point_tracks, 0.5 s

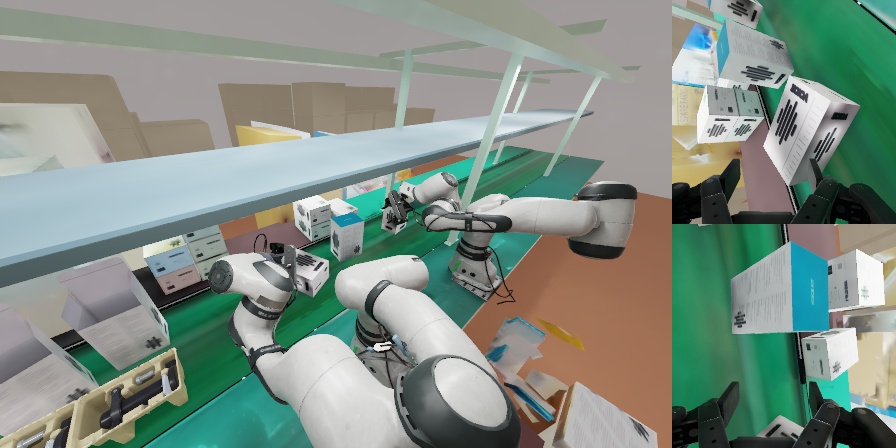R 246 -43 1051, -46 33 82, -32 -93 20, 70. L -186 141 793, 17 9 98, 5 99 -10, 70. Camera 790, 1 -85 -53
0: (403.9, 205.4, 0.953)
1: (389.6, 223.8, 1.042)
2: (382.9, 207.0, 1.060)
10: (270.6, 265.3, 0.675)
11: (286.0, 274.5, 0.788)
12: (285.4, 249.8, 0.797)

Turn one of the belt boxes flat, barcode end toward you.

0: (401.7, 211.7, 1.020)
1: (385.7, 229.2, 1.095)
2: (381.6, 213.1, 1.125)
10: (292.6, 258.5, 0.759)
11: (295.4, 268.7, 0.872)
12: (306.4, 249.1, 0.882)
